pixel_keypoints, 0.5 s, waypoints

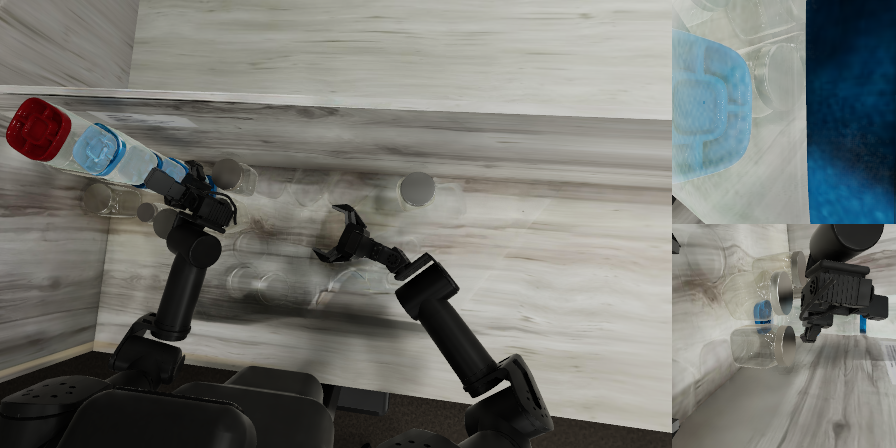R -40 5 823, -83 -38 40, 42 -91 1, 106. L -427 -122 892, -66 -43 62, 55 -84 0, 92. Camera 949, -12 -7 -99

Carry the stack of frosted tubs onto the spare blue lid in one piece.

R524533498473539499496467499 L364460516354419514339451515
